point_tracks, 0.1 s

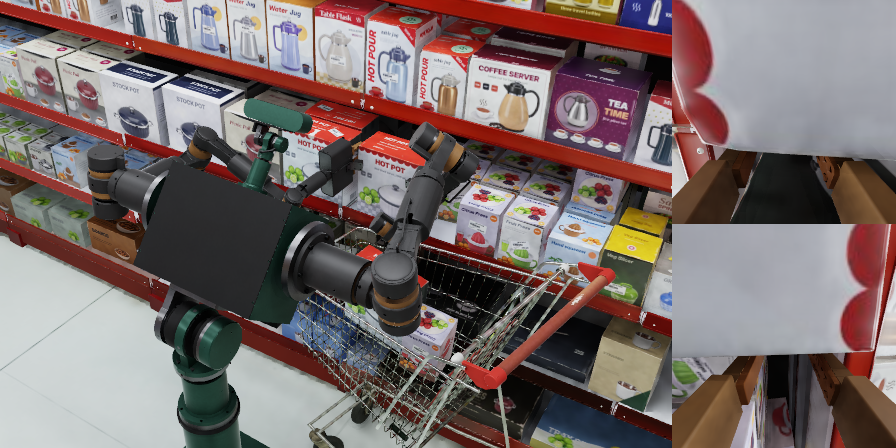R 260 -137 2032, 34 -64 69, -8 -75 -65, 30. L 68 -210 2143, 65 -50 58, 5 78 62, 32. Base. Head 0 30. Camera 1237, 0 -83 -56
0: (420.0, 200.8, 1.949)
1: (431.7, 181.0, 2.048)
2: (431.7, 166.2, 2.015)
10: (332.6, 170.0, 2.074)
11: (360.0, 158.5, 2.159)
12: (359.5, 143.2, 2.127)
base: (0.000, 0.000, 0.000)
head: (0.000, 0.521)

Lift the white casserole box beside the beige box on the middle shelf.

0: (419.4, 201.0, 1.949)
1: (430.6, 181.1, 2.049)
2: (430.7, 166.5, 2.016)
10: (332.5, 170.0, 2.073)
11: (360.6, 158.7, 2.157)
12: (360.1, 143.8, 2.125)
